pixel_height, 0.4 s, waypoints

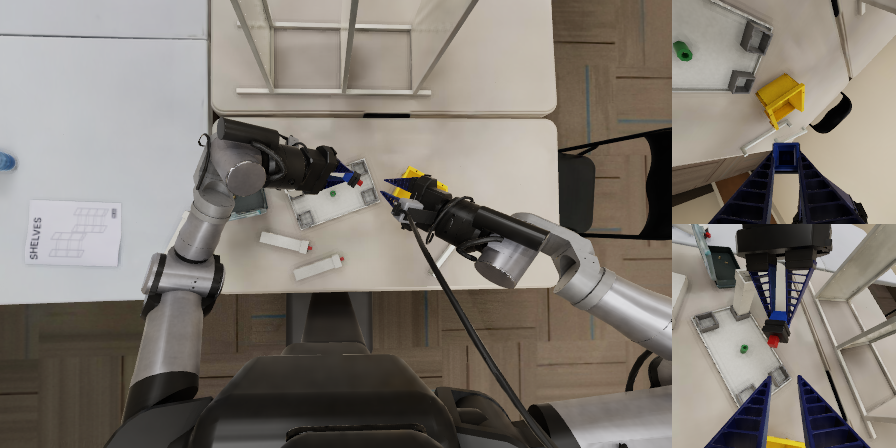R 142 589 101, -67 59 45, 23 -40 88, 27. L 51 622 137, 73 67 10, 46 -60 66, 24. Camera 849, 4 100 2, 100 -4 0

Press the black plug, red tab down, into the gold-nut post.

R386187259500500500501 L333173237551543513477
